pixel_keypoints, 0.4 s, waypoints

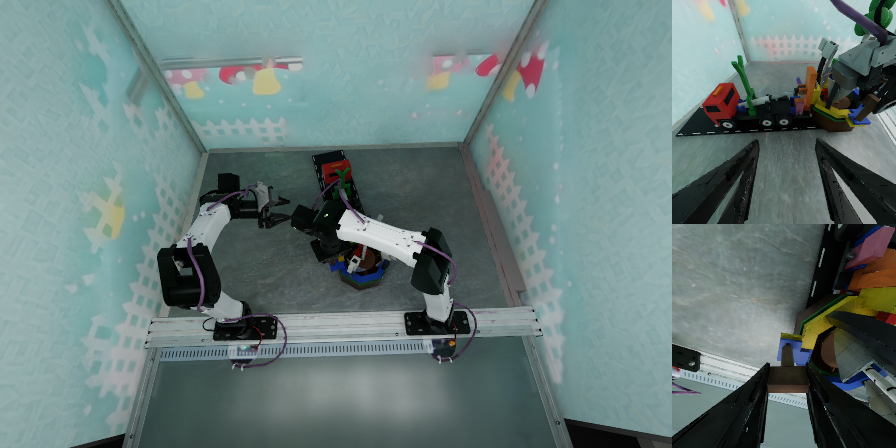R -13 97 868, 1 44 90, 91 -37 17, 35. L -155 -45 899, 92 -1 40, 21 87 -45, 56. Camera 953, -1 -48 -88

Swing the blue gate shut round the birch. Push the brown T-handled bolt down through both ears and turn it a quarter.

R495524500492548505499546496 L412478500453496498450462502
